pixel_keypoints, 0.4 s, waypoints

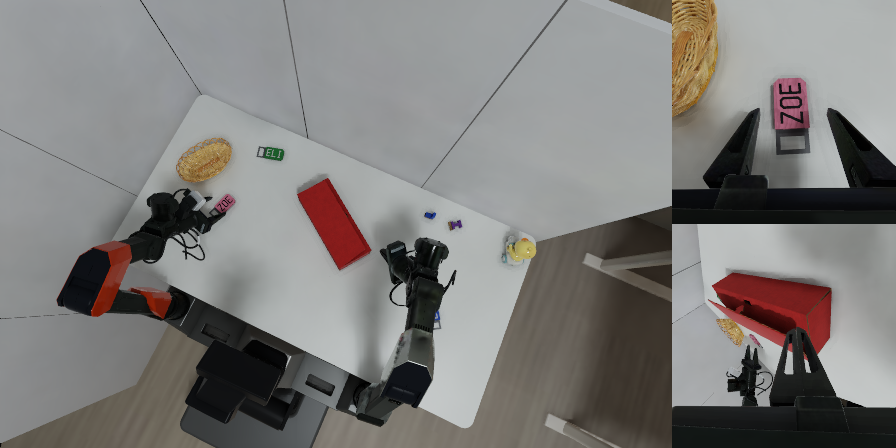R 130 78 996, -41 -33 85, 20 88 43, 0. L -365 -53 1098, 55 -38 74, 70 69 -16, 61. Camera 1103, 0 -20 -98

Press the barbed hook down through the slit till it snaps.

R572570500546537500547546500 L349494504393487503372456503
